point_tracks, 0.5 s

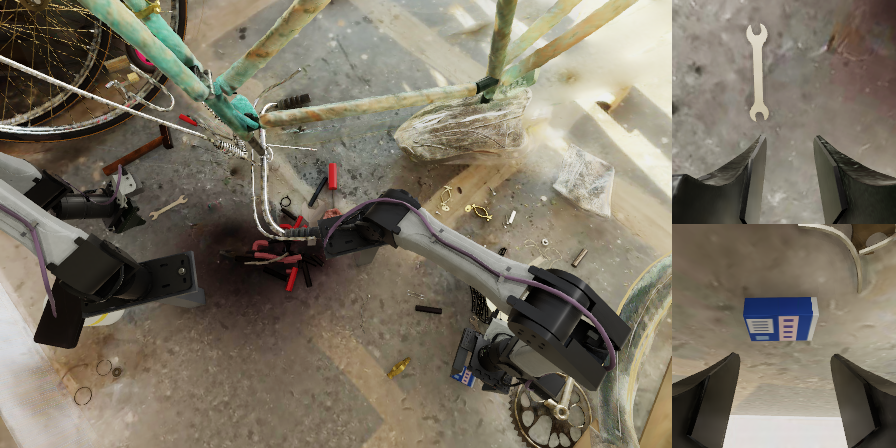R 324 371 868, -6 45 89, 89 43 -15, 75. L -514 -25 931, 50 -6 86, 55 79 -27, 39. Camera 988, 0 -29 -96
0: (492.1, 372.6, 0.761)
1: (451.4, 367.3, 0.875)
2: (488.5, 386.5, 0.861)
10: (87.6, 216.0, 0.827)
11: (143.0, 223.3, 0.923)
12: (133.9, 205.4, 0.939)

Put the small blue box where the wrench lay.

0: (490.7, 372.9, 0.769)
1: (449.6, 367.3, 0.883)
2: (486.5, 385.7, 0.871)
10: (87.6, 216.0, 0.827)
11: (143.1, 223.3, 0.923)
12: (133.9, 205.4, 0.939)
